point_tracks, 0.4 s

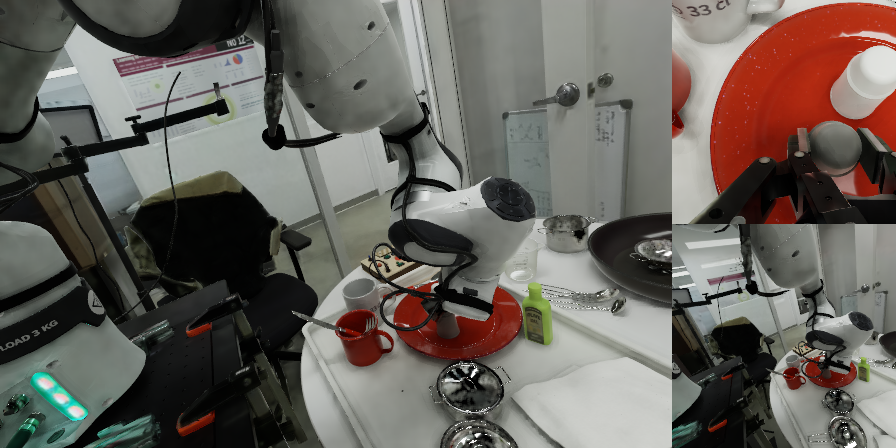R 219 176 668, 2 61 79, 89 -38 27, 39. Camera 507, -28 -90 -34
0: (460.4, 283.1, 0.574)
1: (432.2, 317.9, 0.660)
2: (455.5, 304.7, 0.676)

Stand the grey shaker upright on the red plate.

0: (460.3, 283.2, 0.574)
1: (428.0, 320.0, 0.658)
2: (458.8, 302.7, 0.679)
